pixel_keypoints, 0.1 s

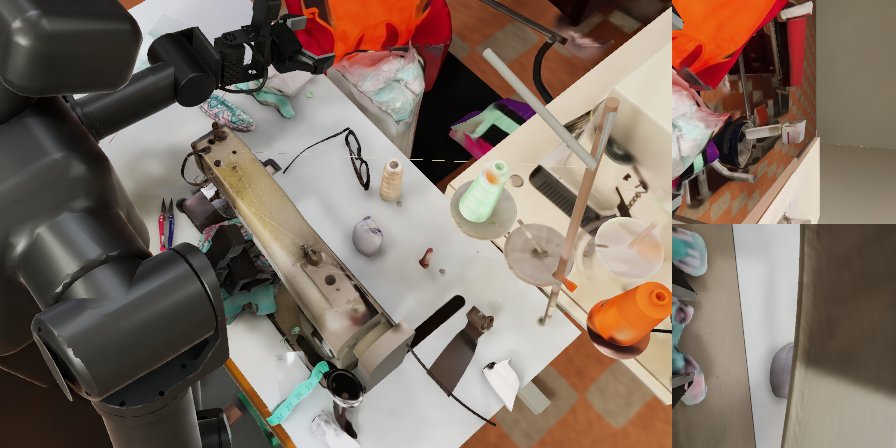R -108 61 1150, 75 -20 63, 51 78 -37, 53. L -22 -369 1212, 84 -32 44, 50 77 -40, 107. Camera 1085, 0 -43 -90

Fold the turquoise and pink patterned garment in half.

R390572499436528498453569500
